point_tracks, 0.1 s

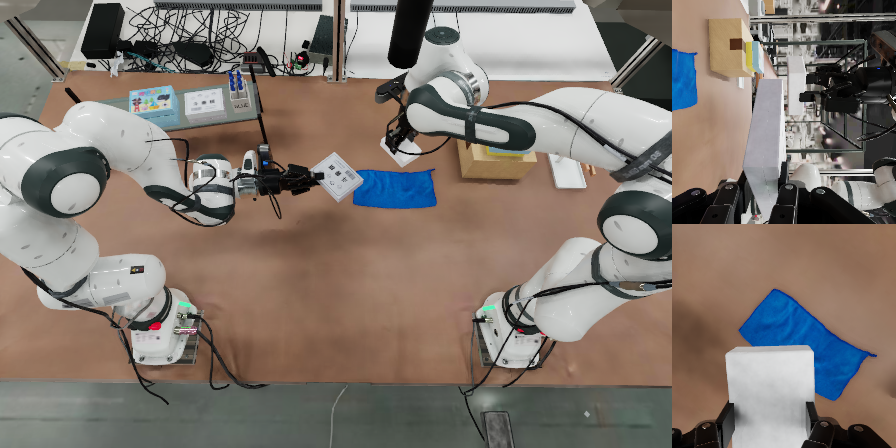R 188 -223 1032, -6 42 91, 80 -52 29, 59. L -46 -129 1034, 100 -6 5, 2 -40 -91, 25. Camera 1159, 2 -40 -91
0: (412.1, 116.9, 0.923)
1: (391.2, 152.3, 1.020)
2: (411.9, 139.6, 1.043)
10: (278.0, 181.5, 1.029)
11: (319.9, 174.9, 1.014)
12: (320.3, 183.0, 1.055)

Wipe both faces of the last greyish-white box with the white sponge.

0: (401.6, 115.1, 0.877)
1: (388.0, 148.6, 0.982)
2: (399.1, 141.4, 0.992)
10: (278.0, 181.5, 1.029)
11: (320.0, 177.2, 1.025)
12: (320.2, 180.9, 1.044)
